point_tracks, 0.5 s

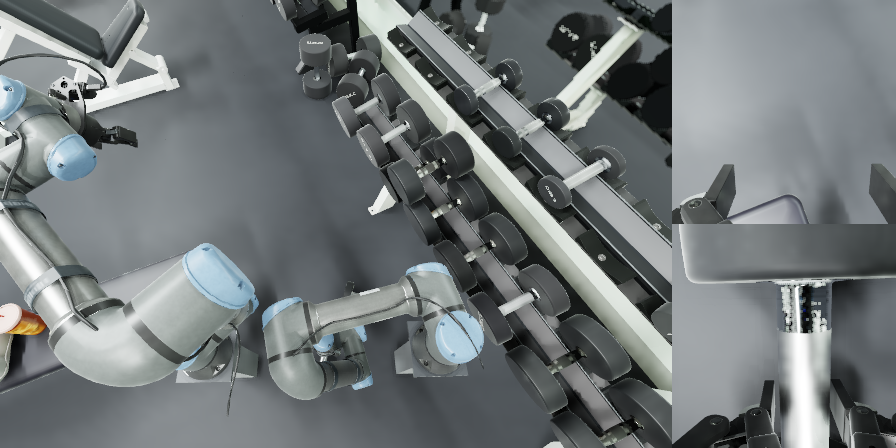R -47 555 1417, 0 47 88, 96 25 -13, 40. L -568 -208 848, -1 1 100, 100 -6 1, 87. Camera 1574, 0 -47 -88
0: (324.4, 347.1, 1.311)
1: (318.8, 348.8, 1.420)
2: (331.8, 352.8, 1.413)
10: (83.7, 130.9, 0.728)
11: (139.7, 143.6, 0.848)
12: (98.6, 145.9, 0.848)

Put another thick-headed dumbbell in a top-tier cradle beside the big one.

0: (324.8, 347.8, 1.321)
1: (319.2, 349.3, 1.431)
2: (332.0, 353.3, 1.424)
10: (83.7, 131.0, 0.728)
11: (139.7, 143.7, 0.849)
12: (98.5, 145.9, 0.848)
